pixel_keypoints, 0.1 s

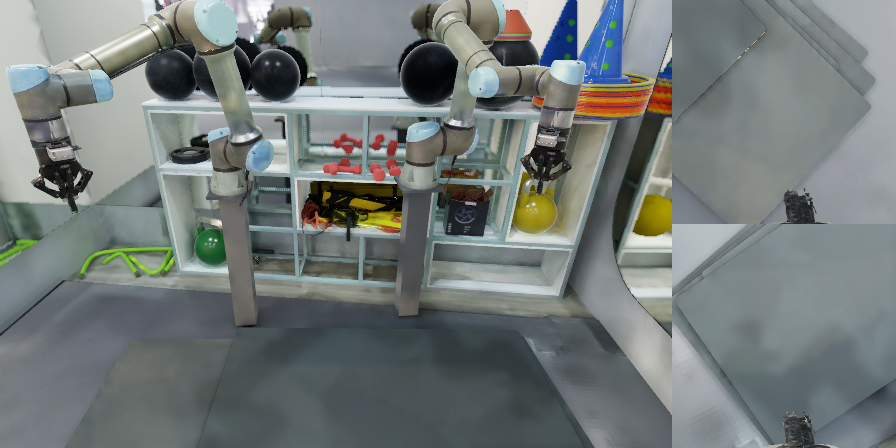R 556 -97 1110, 0 90 44, -82 -25 51, 0. L -652 -45 1004, 0 90 44, -71 31 -63, 0. Camera 349, 0 -89 -45

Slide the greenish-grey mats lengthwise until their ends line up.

R722420531715482530707479531 L215445527226513525234508526
